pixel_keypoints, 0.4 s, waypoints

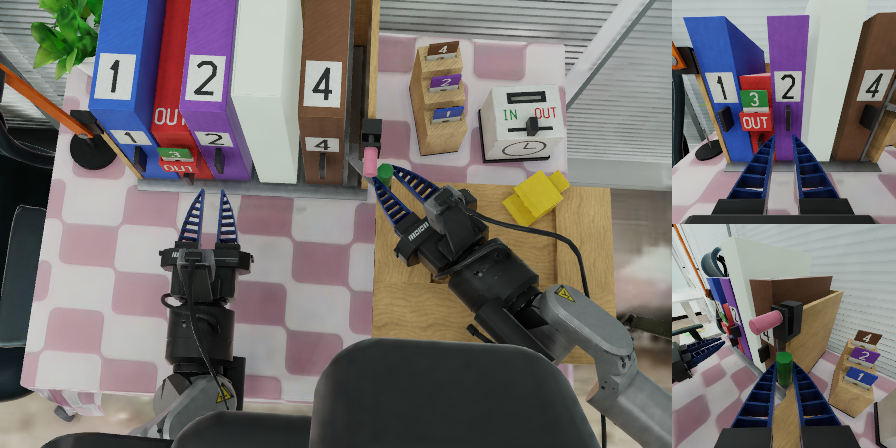R 67 -60 973, -63 -67 38, 77 -62 16, 20. L -172 -33 1024, 5 -97 25, 100 4 -3, 24. Camera 1106, 0 -25 -97

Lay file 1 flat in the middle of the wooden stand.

R614524500545441501560422499 L294588504321461498283458497
